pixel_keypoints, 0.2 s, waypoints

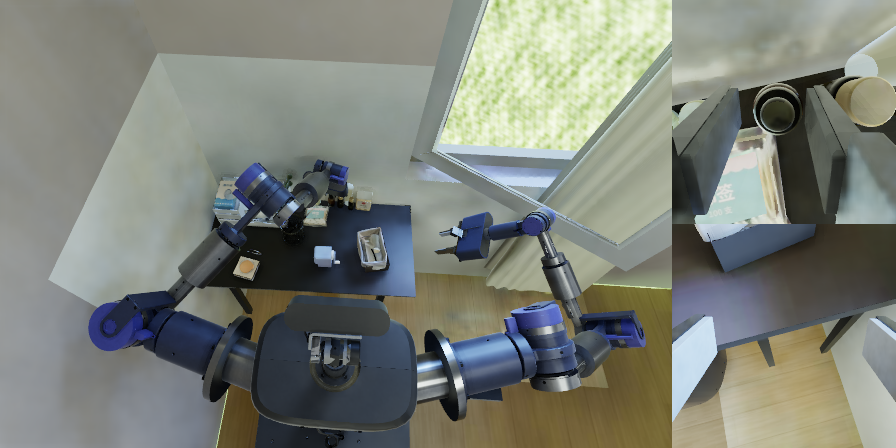R 361 65 1280, -62 19 76, 33 -82 47, 65. L -22 -120 1483, 11 18 98, 96 25 -15, 29. Camera 1301, 0 -50 -86

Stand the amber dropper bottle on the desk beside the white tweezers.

R636519500602542502607515498 L491442502499457502490454501
